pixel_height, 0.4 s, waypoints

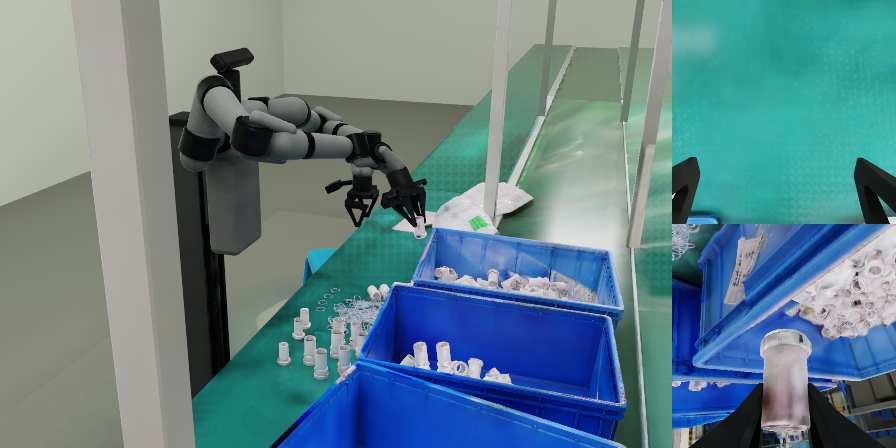R 202 593 1646, 38 80 -46, 87 -14 48, 23. L 77 708 1989, 1 100 -1, 32 1 95, 89. Camera 848, 0 34 94, 100 0 0

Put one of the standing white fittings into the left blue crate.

R452228253504507493489
